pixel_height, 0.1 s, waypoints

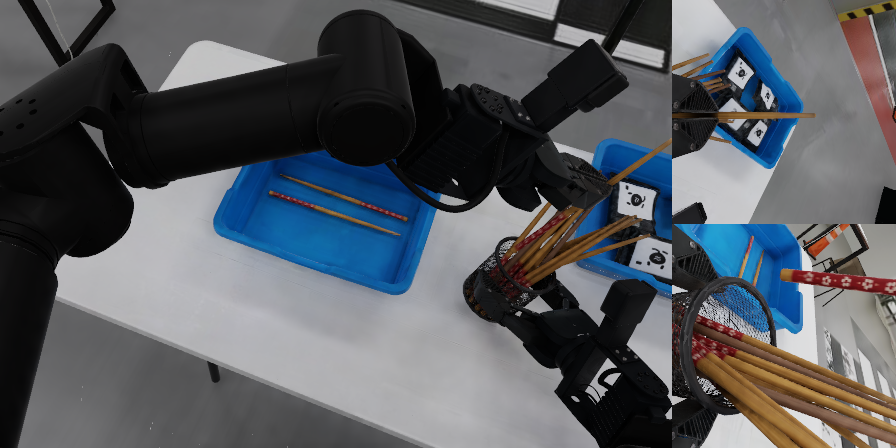R 240 741 309, -35 41 84, 91 36 20, 86. L 293 537 326, 80 58 14, 23 -9 -97, 7. Camera 835, 0 89 46, 100 0 0

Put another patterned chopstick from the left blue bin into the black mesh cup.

R503272094501500499459 L611190276497495491493
